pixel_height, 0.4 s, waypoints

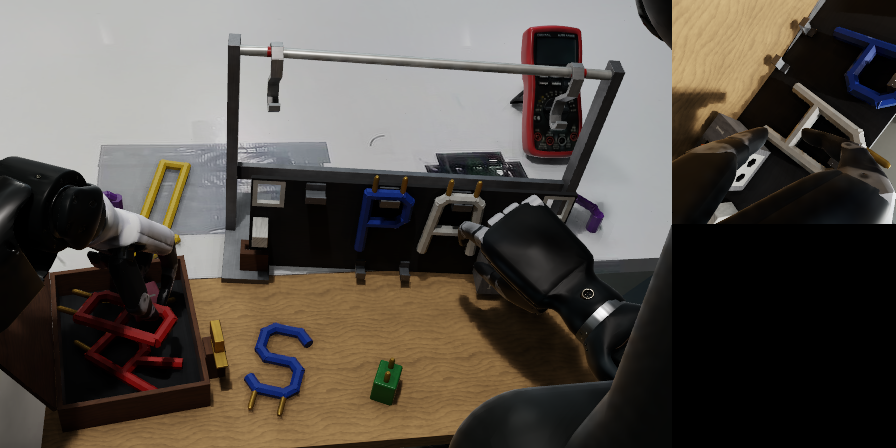R 208 615 598, -34 69 64, -62 -68 40, 24, tips -6 89 168, -6 138 177, -16 96 119, -34 97 119, -51 98 109. L -112 660 528, 17 95 -27, 25 23 94, 10, tips -13 100 168, -14 139 175, 1 103 122, 22 107 121, 38 110 118. Camera 719, 7 70 71, 99 -10 0

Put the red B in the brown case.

R471254104500500500504t500500500i500500500 L159321046500501499490t500500500
